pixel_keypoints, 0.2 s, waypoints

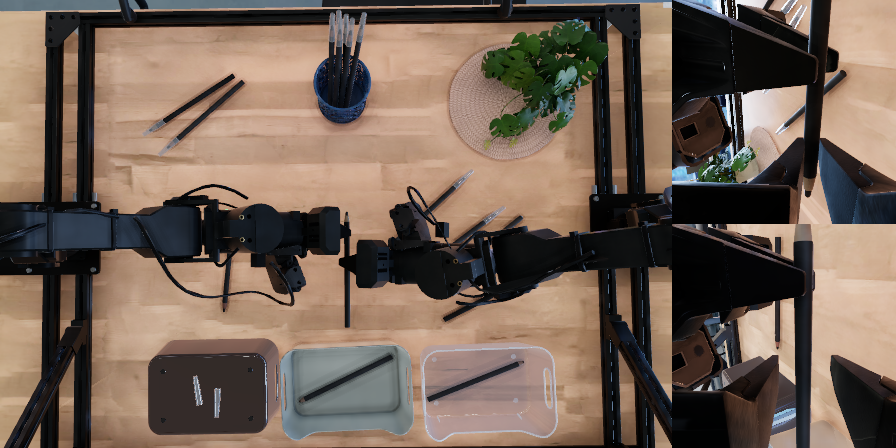R 22 58 756, -85 1 53, 53 5 85, 27. L 9 12 756, 85 2 52, -52 4 85, 7. Camera 859, -1 -4 -100

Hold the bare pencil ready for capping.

R589559505505557500521557505 L432510500502512496510511504
